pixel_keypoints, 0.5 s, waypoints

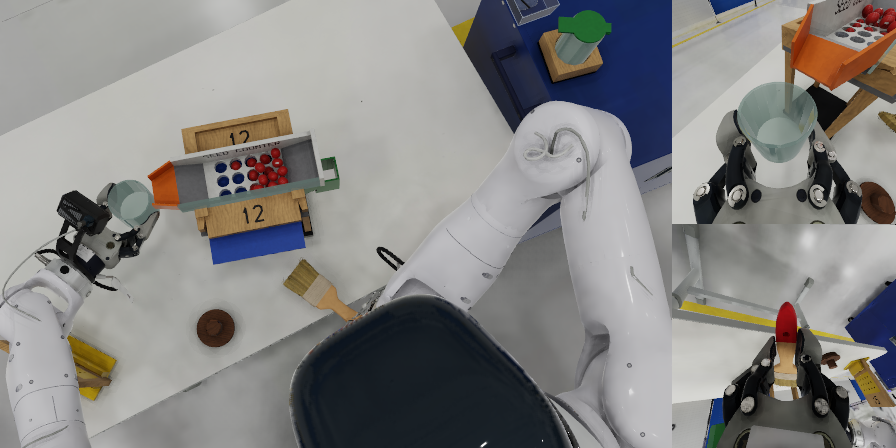R 50 176 1229, -28 24 93, -57 74 -36, 26. L -322 -34 1145, 54 -73 42, 83 55 -11, 75. Camera 1299, 0 -20 -98

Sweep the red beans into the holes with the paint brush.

R568631469540644465531653471 L271546500333477501307450498
